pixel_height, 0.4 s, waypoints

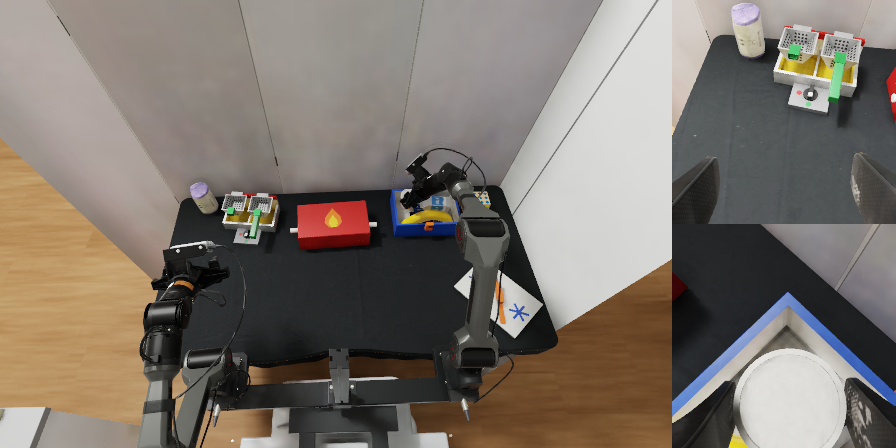R 221 947 736, -36 86 36, 68 -2 73, 55. L -346 756 391, -12 61 78, 99 -1 16, 72. Camera 1042, -2 83 55, 100 3 0

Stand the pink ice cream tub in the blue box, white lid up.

R409201073498501501459 L199265285500500500501
